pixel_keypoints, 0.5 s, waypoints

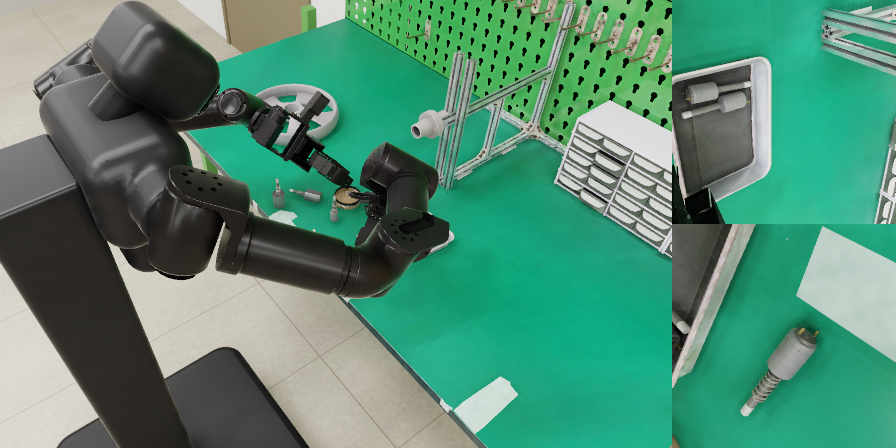R 119 -14 1376, 6 31 95, -93 -34 17, 47. L 22 -113 1394, 79 46 40, 26 34 -90, 29. Camera 1059, 0 -71 -71

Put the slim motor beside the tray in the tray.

R545471490553503494523507479 L456436494507445463504447473
